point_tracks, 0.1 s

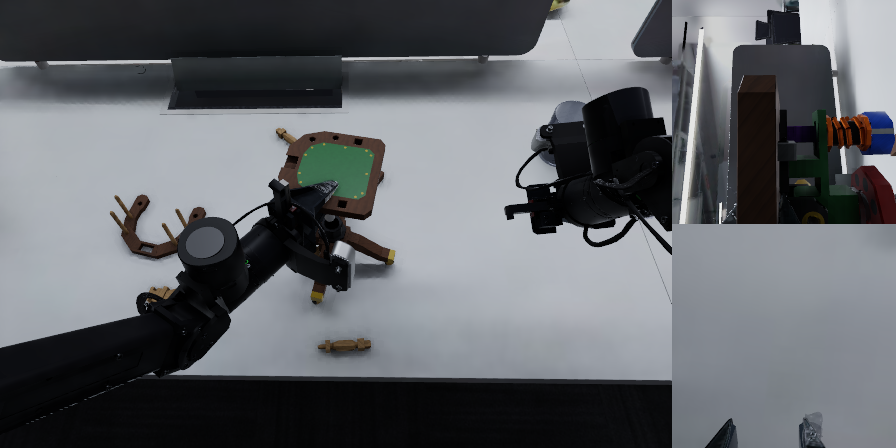R 287 -12 643, -2 14 99, 99 -10 4, 32. L -10 -40 611, 66 -62 42, 0 57 82, 12. Camera 707, -3 -54 -84
0: (598.9, 197.5, 0.524)
1: (529.5, 216.8, 0.642)
2: (566.8, 213.2, 0.644)
10: (260.0, 252.9, 0.560)
11: (328.6, 200.6, 0.624)
12: (328.2, 185.0, 0.598)

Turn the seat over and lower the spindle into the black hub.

0: (598.7, 197.4, 0.524)
1: (529.0, 216.9, 0.642)
2: (567.0, 213.3, 0.644)
10: (261.3, 254.9, 0.561)
11: (328.6, 196.9, 0.617)
12: (328.0, 187.5, 0.601)
